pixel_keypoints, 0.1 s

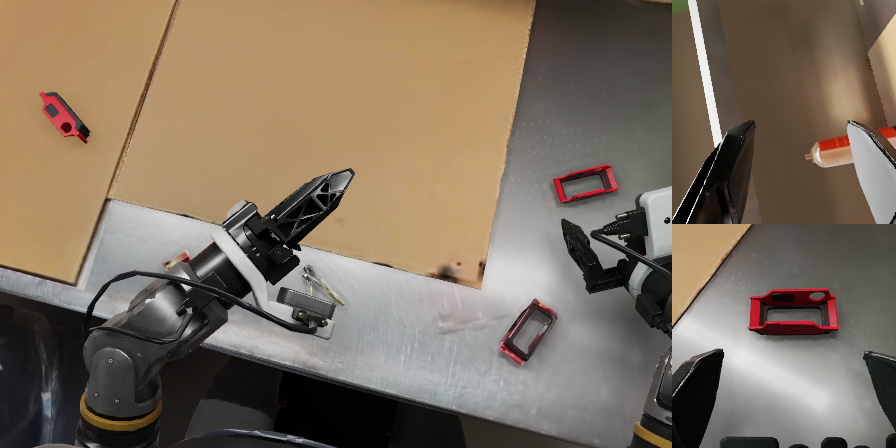R 275 -5 701, -19 -55 82, 97 -21 8, 82. L -1 -33 558, 76 -63 13, -16 1 99, 50. Camera 721, 0 -23 -97

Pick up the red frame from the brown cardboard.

R840592494723495494818461492 L400577500510439493528441502
